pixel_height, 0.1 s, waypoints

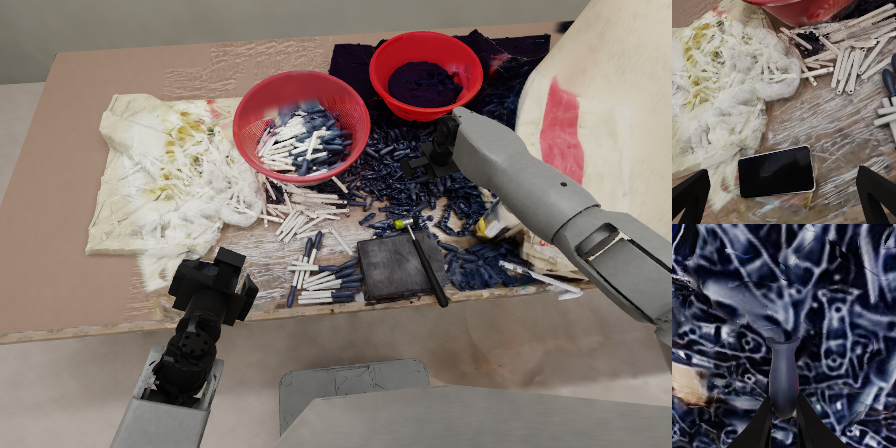R 267 799 511, -1 100 5, -35 -5 94, 15. L -214 603 172, -8 63 77, 88 41 -24, 90. Base. Head -6 66. Camera 841, 0 91 41, 100 0 0

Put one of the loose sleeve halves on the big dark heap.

R430174032500501500496 L222272238500500500499 B500500500 E500501
